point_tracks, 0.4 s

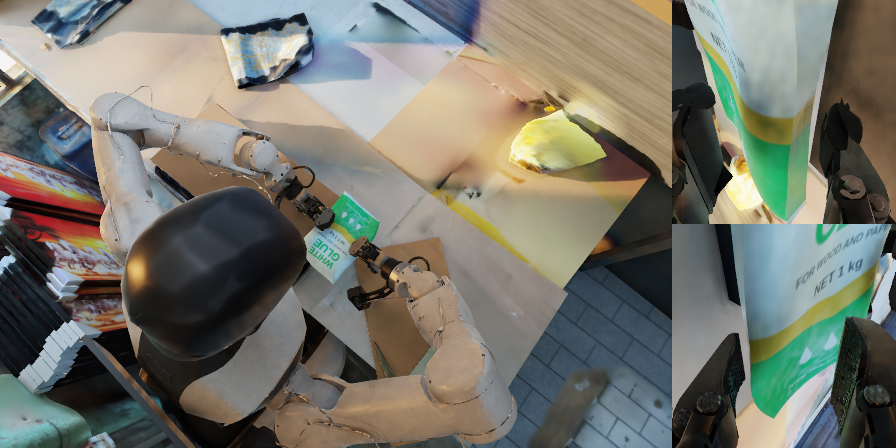R 60 69 1058, -61 -35 71, -45 -58 -68, 49. L -35 -8 1082, 62 65 43, -46 -14 88, 49. Camera 1198, 0 -27 -96
0: (391.0, 269.6, 0.973)
1: (363.9, 256.9, 1.081)
2: (353.4, 242.9, 1.034)
10: (293.5, 190.6, 1.030)
11: (317.8, 219.5, 1.112)
12: (328.9, 222.8, 1.051)

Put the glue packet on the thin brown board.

0: (407.0, 288.3, 0.964)
1: (378.7, 272.3, 1.072)
2: (369.6, 258.9, 1.027)
10: (314.0, 204.4, 1.022)
11: (336.7, 233.9, 1.100)
12: (347.4, 238.4, 1.041)
